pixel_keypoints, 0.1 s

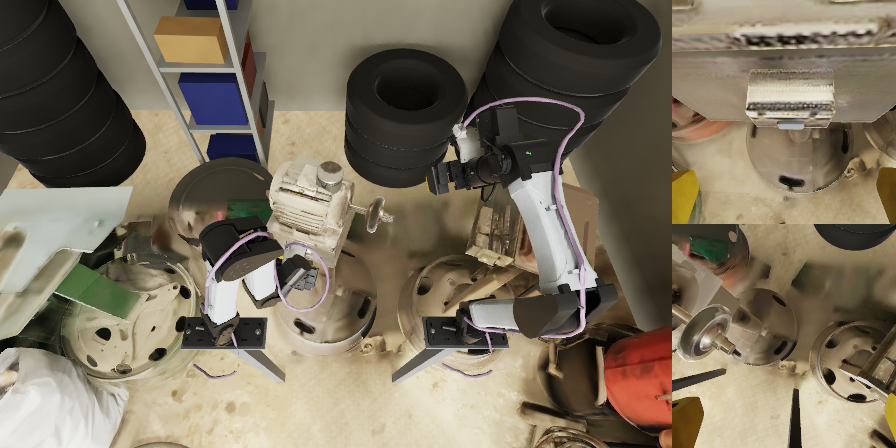R 271 -107 815, -18 -1 98, 96 -22 17, 94. L -120 122 1075, 16 -27 95, 96 28 -8, 94. Camera 2120, 1 -48 -87

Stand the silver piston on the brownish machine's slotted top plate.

R631419506578434500622417505 L449585500479569500442551500
